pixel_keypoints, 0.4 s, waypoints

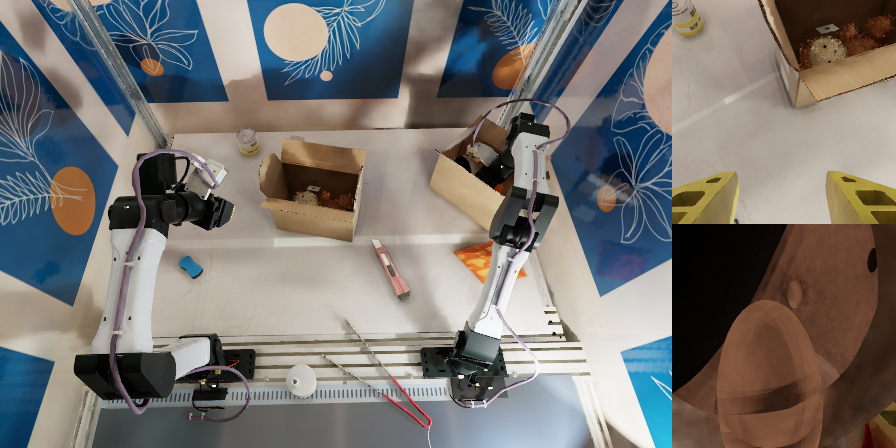R 427 -120 1119, -16 35 92, 70 -61 36, 57. L -255 -45 845, 33 -12 94, 88 41 -26, 42. Camera 998, -1 -50 -87

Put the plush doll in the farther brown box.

R666414509638455510652435506 L347476500397479499373460501
